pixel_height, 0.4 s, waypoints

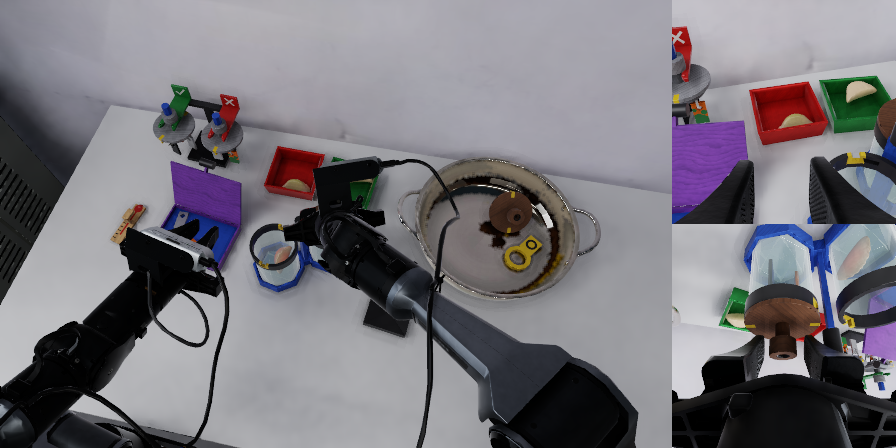R -12 663 375, -14 77 63, -98 -2 -20, 39. L -185 599 313, 38 35 86, 91 1 -41, 23. Camera 796, 0 88 48, 100 0 0

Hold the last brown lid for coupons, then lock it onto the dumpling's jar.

R346222170500501502501 L203232197500500500501
